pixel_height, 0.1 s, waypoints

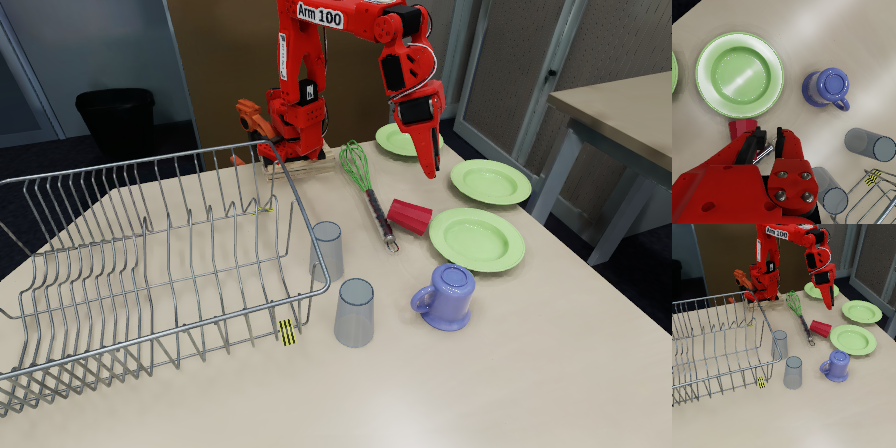R 111 248 382, 30 91 -28, -38 -15 -91, 8. Camera 382, 1 66 75, 100 -1 0

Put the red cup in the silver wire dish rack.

R412175100499500499552
